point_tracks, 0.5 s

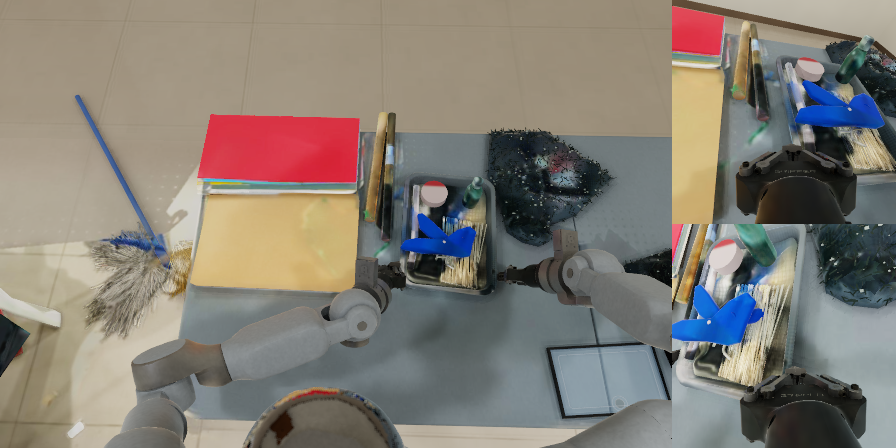R 373 123 1318, -33 10 94, 94 12 32, 0. L 146 91 1328, 38 -27 88, 93 10 -37, 0. Camera 1253, 0 -46 -89
0: (530.5, 276.0, 1.206)
1: (493.0, 276.5, 1.315)
2: (500.4, 277.2, 1.322)
10: (382.7, 281.6, 1.222)
11: (402.6, 263.5, 1.324)
12: (394.3, 262.4, 1.331)

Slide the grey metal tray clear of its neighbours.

0: (522.7, 287.4, 1.189)
1: (484.3, 286.1, 1.297)
2: (491.6, 287.0, 1.304)
10: (384.3, 293.3, 1.205)
11: (407.5, 275.7, 1.304)
12: (399.3, 274.2, 1.312)
